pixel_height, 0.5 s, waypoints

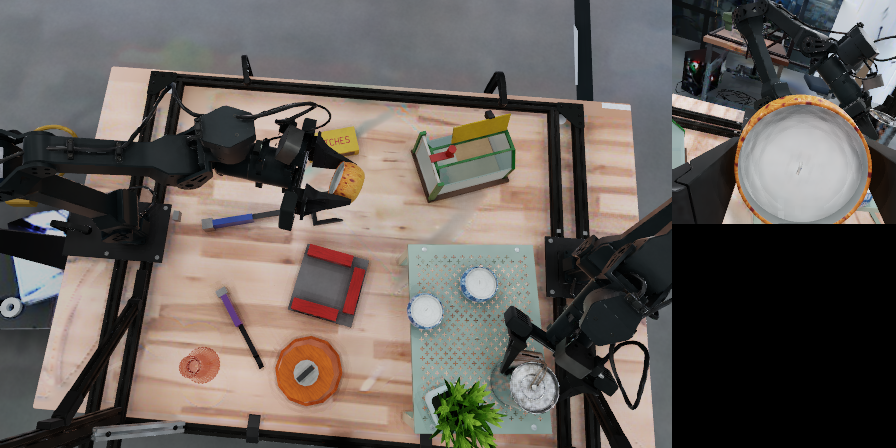R 309 796 -54, -50 50 -70, 82 1 -58, 79. L 19 688 241, 98 9 -19, -16 -31 -94, 62. Camera 1005, 1 97 25, 100 -1 0

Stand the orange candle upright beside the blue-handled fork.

R527384206500500500501 L352191195514494561487
